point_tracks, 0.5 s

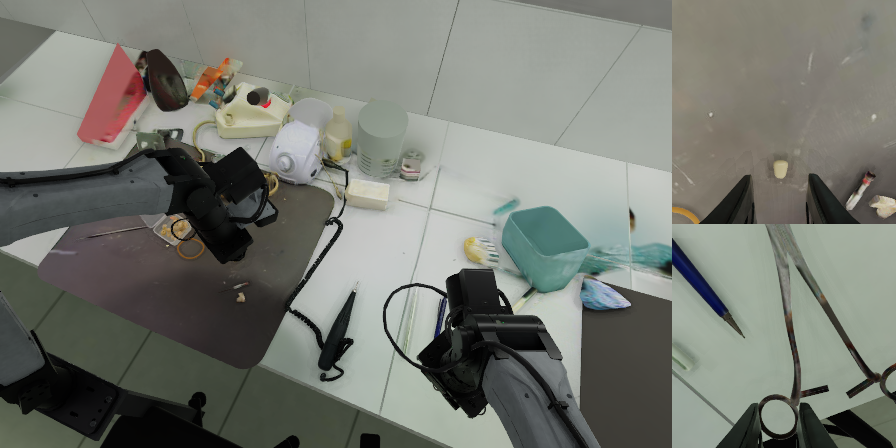R 165 241 612, -3 50 87, 64 68 -37, 20. L -190 48 746, 6 44 89, 64 67 -37, 27. Camera 720, 0 -48 -88
0: (467.7, 365.9, 0.508)
1: (433.7, 370.0, 0.619)
2: (452.6, 391.2, 0.605)
10: (213.6, 220.9, 0.638)
11: (241.9, 258.4, 0.737)
12: (228.1, 241.0, 0.754)

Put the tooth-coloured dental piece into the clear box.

0: (470.3, 380.3, 0.535)
1: (438.4, 381.8, 0.646)
2: (454.9, 399.7, 0.633)
10: (215.2, 222.5, 0.642)
11: (242.4, 260.0, 0.740)
12: (228.5, 242.7, 0.757)
